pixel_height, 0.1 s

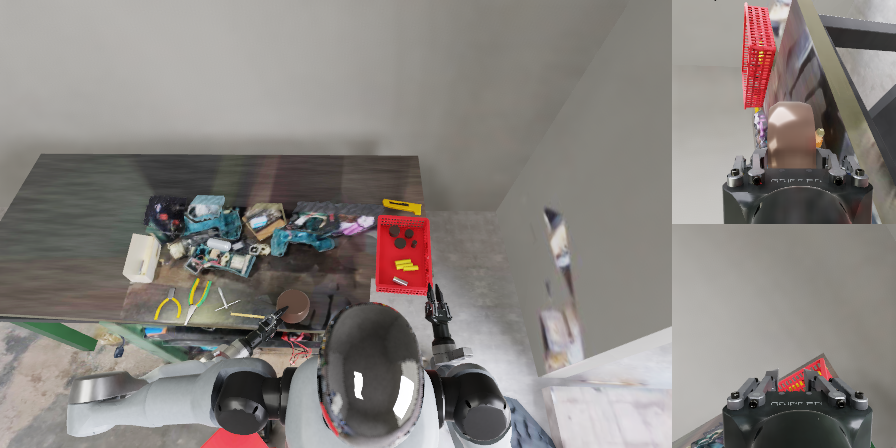R 308 1146 468, -5 -9 100, 84 53 8, 30. L -193 1240 414, 63 28 72, -18 96 -21, 54. Camera 1313, -1 85 53, 100 1 0

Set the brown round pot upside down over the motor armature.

R433286167500500500501 L287312070491500508518
